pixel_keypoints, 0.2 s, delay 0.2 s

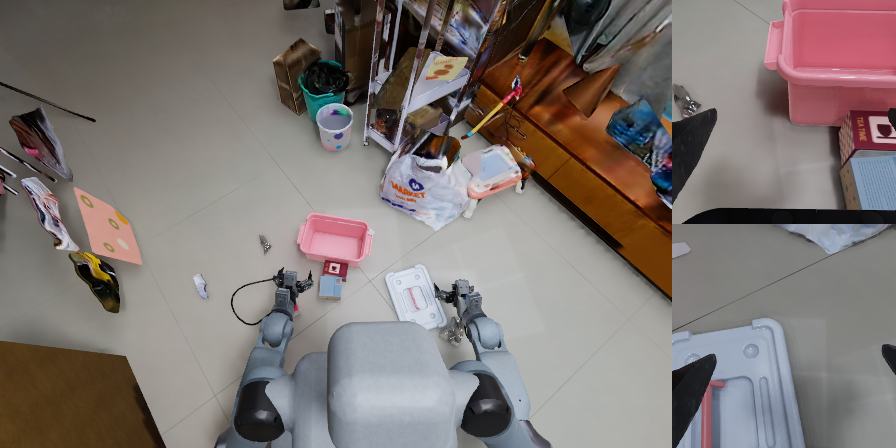R 429 223 1328, -10 -38 92, 99 -14 5, 101. L -147 171 1303, 11 -51 85, 99 11 -6, 101. Camera 1492, -1 -42 -91

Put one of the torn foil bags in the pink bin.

R622626506602606518629614505
